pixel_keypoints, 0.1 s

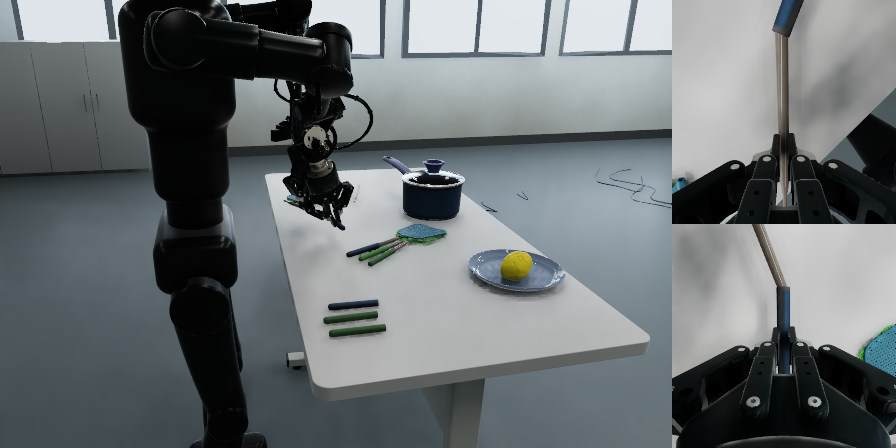R -2 -9 1356, 22 71 67, 86 -46 21, 12. L -84 -52 1454, -4 91 41, -70 26 -67, 9. Camera 509, 0 -94 -35

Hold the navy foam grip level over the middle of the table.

R491438501498495503505489502 L474405501469471503475470498
